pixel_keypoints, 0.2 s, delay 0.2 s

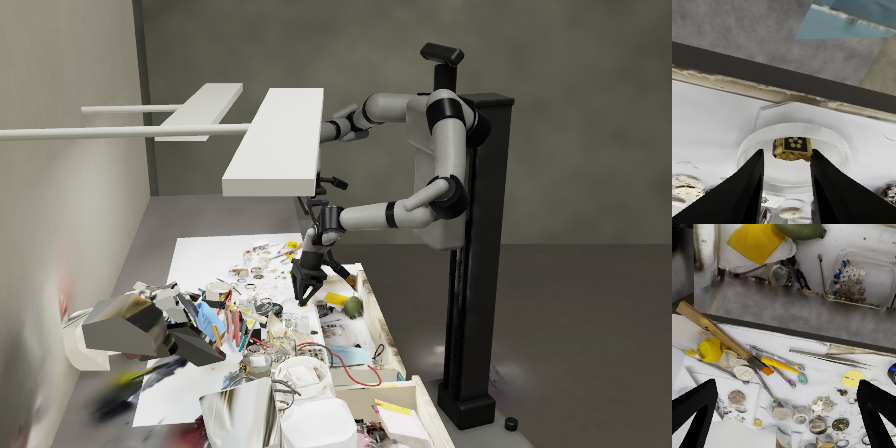R -71 -24 2097, 2 94 33, 32 31 -90, 89. L -90 192 1828, -25 94 24, 38 32 -87, 29. Camera 828, 0 -94 -34

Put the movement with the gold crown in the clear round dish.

L476544499468615496461603500
